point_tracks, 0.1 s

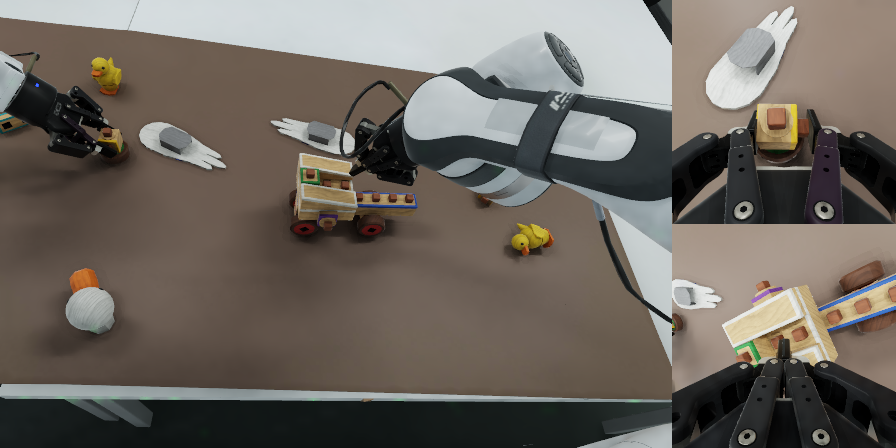R 35 -90 718, -59 23 77, 70 63 34, 0. L -415 -149 812, 59 39 71, 7 85 -52, 43. Camera 714, 16 -52 -84
0: (410.0, 141.2, 0.625)
1: (353.0, 164.9, 0.714)
2: (361.3, 173.1, 0.721)
10: (42.5, 105.8, 0.726)
11: (108.1, 156.4, 0.795)
12: (114.7, 130.5, 0.828)

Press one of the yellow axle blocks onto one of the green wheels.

0: (409.9, 141.1, 0.625)
1: (352.9, 164.9, 0.714)
2: (361.2, 173.1, 0.721)
10: (40.6, 108.4, 0.734)
11: (109.7, 148.4, 0.810)
12: (112.2, 138.9, 0.822)
